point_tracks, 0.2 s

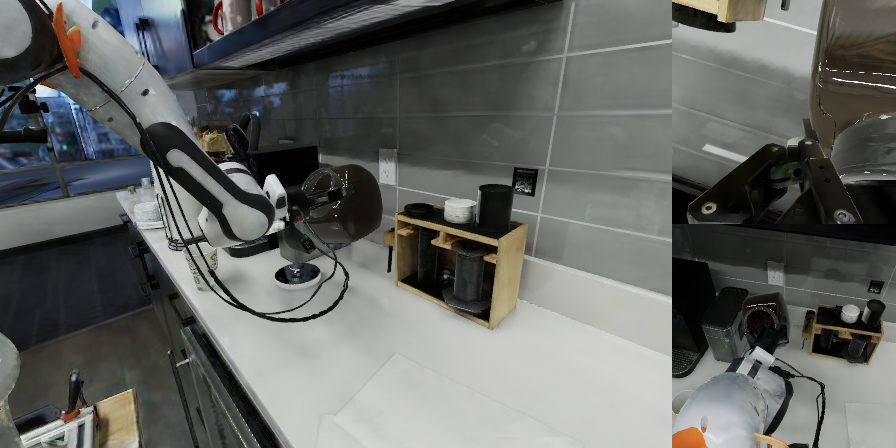R 25 -83 816, 88 -30 38, -41 -4 91, 21. Camera 445, -6 -94 -34
0: (302.2, 203.8, 0.771)
1: (349.8, 190.2, 0.798)
2: (342.7, 191.1, 0.835)

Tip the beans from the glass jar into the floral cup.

0: (308.4, 210.2, 0.782)
1: (353.6, 198.6, 0.820)
2: (349.9, 198.5, 0.838)
